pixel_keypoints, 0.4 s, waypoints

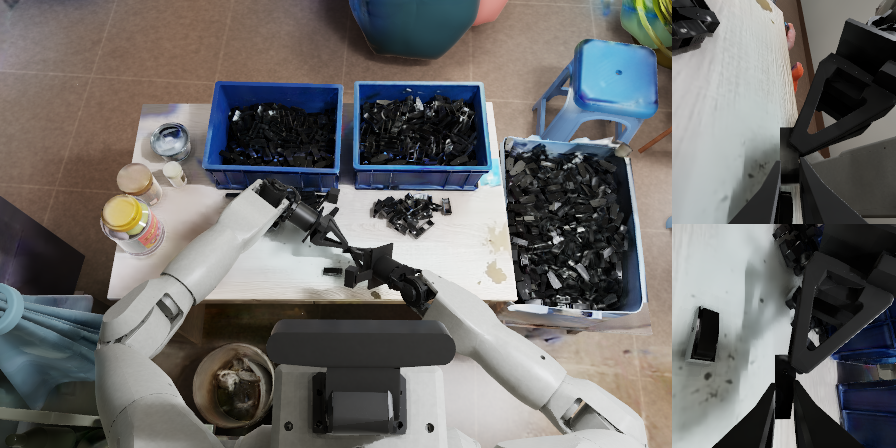R 47 69 1265, -64 -33 70, 6 -92 -38, 13. L 17 48 1272, 82 55 13, -11 38 -92, 13. Camera 1268, -2 -38 -92

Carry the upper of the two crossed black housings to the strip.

R554571500519557503520526496 L466488500506532505508527495
